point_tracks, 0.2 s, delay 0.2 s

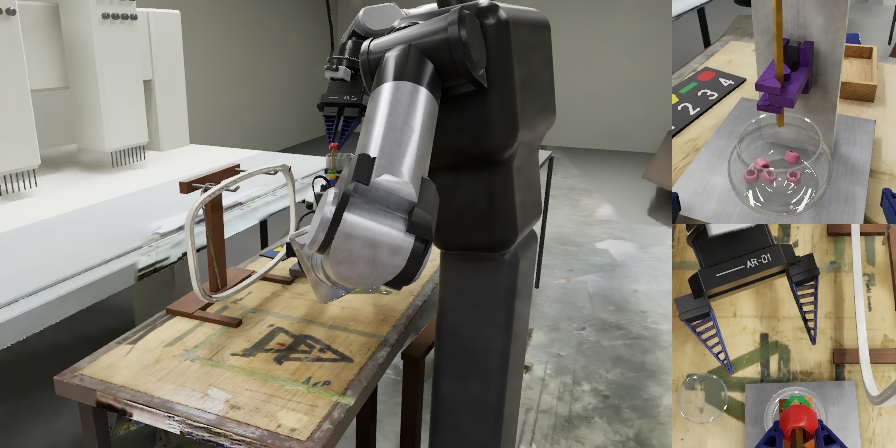R -3 -166 1240, -23 90 -36, -93 -10 34, 16. L -12 44 1209, 4 -9 99, 100 1 -4, 95. Camera 497, 0 -95 -30
0: (347.7, 97.6, 1.283)
1: (342.8, 145.4, 1.234)
2: (326.8, 144.4, 1.246)
10: (326.6, 254.0, 1.090)
11: (358.3, 246.0, 1.207)
12: (301.8, 245.2, 1.211)

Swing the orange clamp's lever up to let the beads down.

0: (347.8, 97.1, 1.281)
1: (345.9, 145.3, 1.230)
2: (323.3, 143.7, 1.247)
10: (326.6, 254.1, 1.090)
11: (358.4, 246.0, 1.207)
12: (301.8, 245.1, 1.212)
